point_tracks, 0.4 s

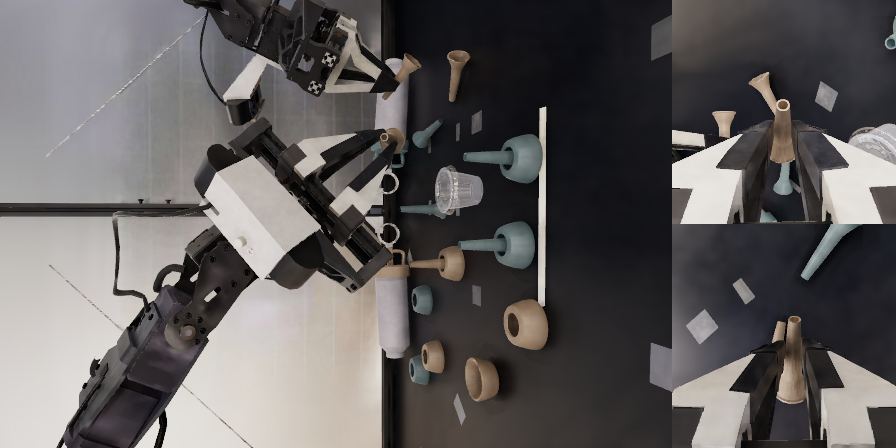R 56 -157 504, 89 40 23, 7 -61 79, 8. L 38 -67 389, 72 -64 27, 68 73 -8, 9. Camera 198, -99 0 -14
0: (288.2, 26.9, 0.477)
1: (387.4, 86.3, 0.493)
2: (387.0, 77.0, 0.515)
10: (274.0, 236.6, 0.356)
11: (392.3, 157.8, 0.388)
12: (368.8, 133.3, 0.390)

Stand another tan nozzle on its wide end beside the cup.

0: (301.1, -14.1, 0.424)
1: (384.3, 85.2, 0.461)
2: (386.1, 77.3, 0.476)
10: (272.8, 277.2, 0.368)
11: (378.9, 181.2, 0.391)
12: (361.4, 168.8, 0.398)
